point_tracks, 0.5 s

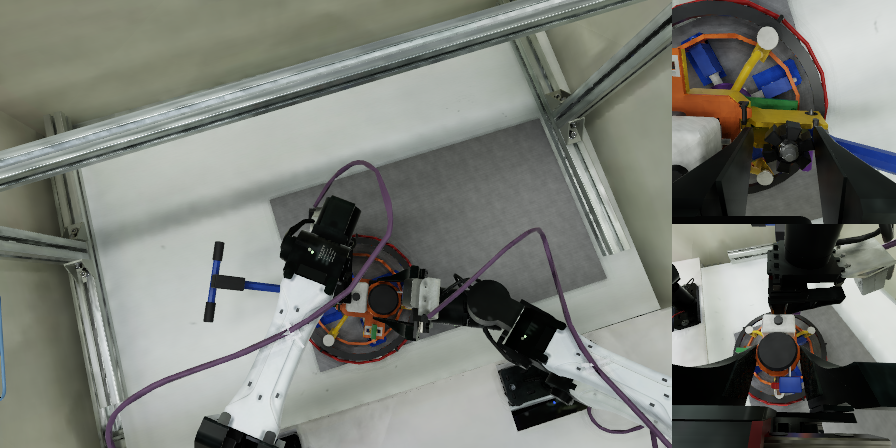R 80 130 792, -96 -6 28, 11 -98 16, 62. L -26 125 818, -1 18 98, -100 -5 0, 51. Camera 956, 0 -19 -98
0: (453.5, 307.0, 0.758)
1: (379.9, 323.5, 0.786)
2: (384.1, 275.7, 0.799)
10: (319.7, 291.2, 0.700)
11: (301.7, 292.9, 0.818)
12: (341.3, 294.9, 0.818)

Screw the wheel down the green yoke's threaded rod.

0: (453.6, 307.1, 0.758)
1: (381.0, 311.5, 0.789)
2: (383.2, 287.4, 0.795)
10: (318.0, 289.2, 0.701)
11: (307.9, 309.1, 0.813)
12: (333.0, 278.4, 0.824)
